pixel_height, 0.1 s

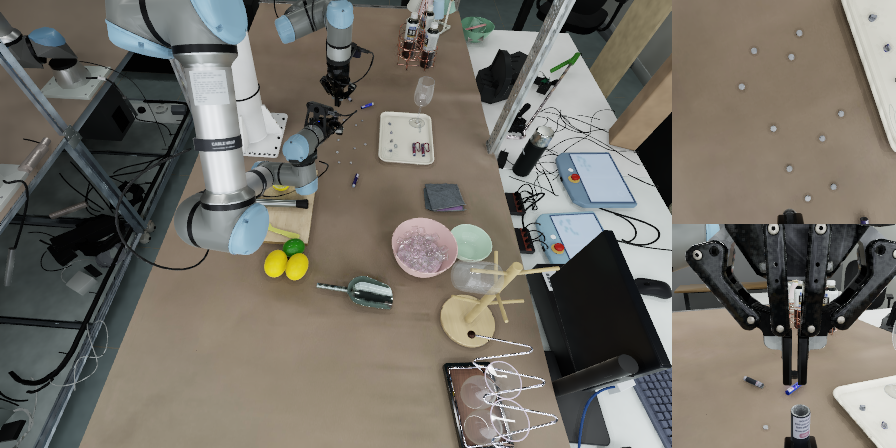R -3 837 1035, 39 35 85, 91 0 -42, 12. L 9 787 1071, 0 100 0, 91 0 -42, 7. Camera 1011, 0 82 57, 100 0 0

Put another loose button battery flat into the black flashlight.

R334120174500500500489 L335101254500500500493
